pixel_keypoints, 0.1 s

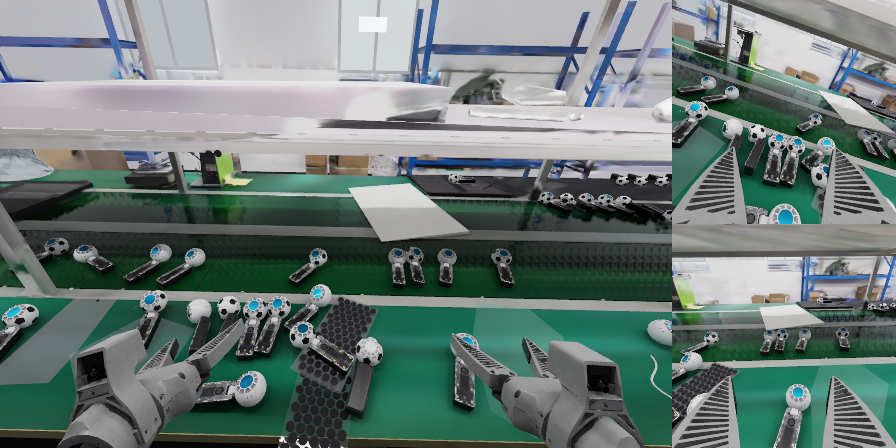R 282 217 495, 2 -13 99, 100 5 -1, 119. L -236 204 496, 2 -12 99, 95 -29 -5, 119. Base. Camera 632, 2 -87 -49

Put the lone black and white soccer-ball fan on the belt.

R701749500 L330734500 B509495500
